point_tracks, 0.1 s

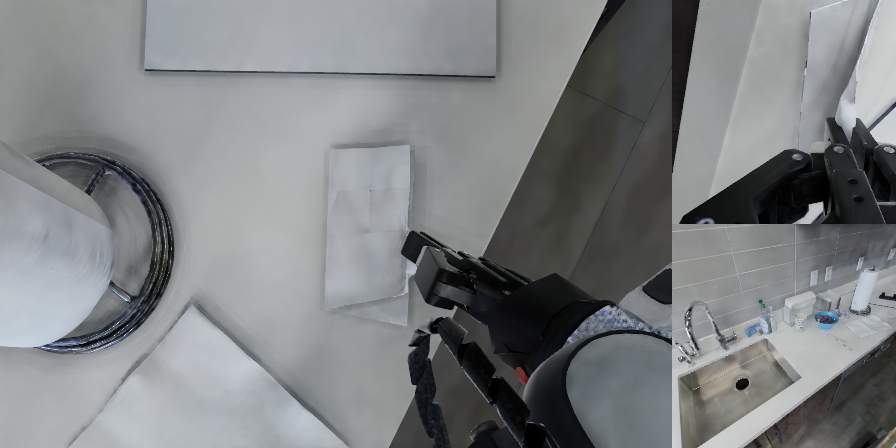R 68 20 707, -58 -41 71, -73 -14 -67, 8. Camera 743, 0 -15 -99
0: (534.7, 323.8, 0.622)
1: (434.7, 251.8, 0.717)
2: (410.9, 247.3, 0.697)

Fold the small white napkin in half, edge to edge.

0: (538.1, 318.4, 0.630)
1: (436.5, 244.6, 0.721)
2: (420.1, 241.3, 0.708)
